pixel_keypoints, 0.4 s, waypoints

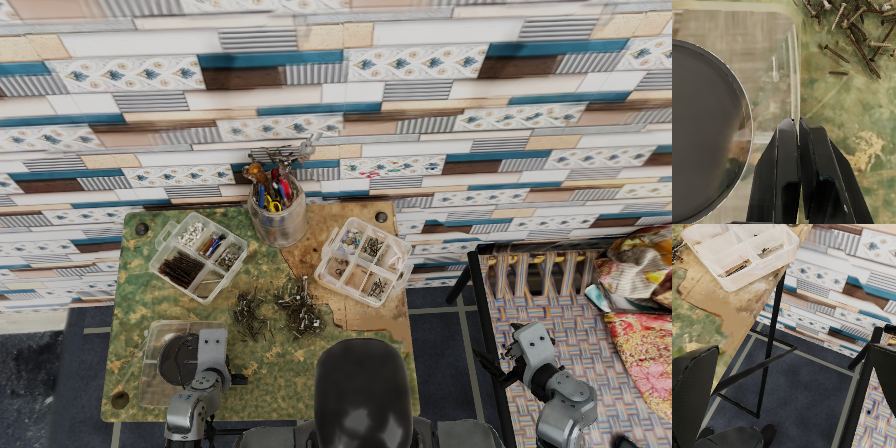R 286 205 922, -44 -38 82, 87 -39 29, 82. L -226 270 1047, -1 -14 99, 100 1 1, 2. Camera 1095, 1 -45 -89

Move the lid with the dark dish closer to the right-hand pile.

R699724514625688509664648511 L371752487397712487389709488
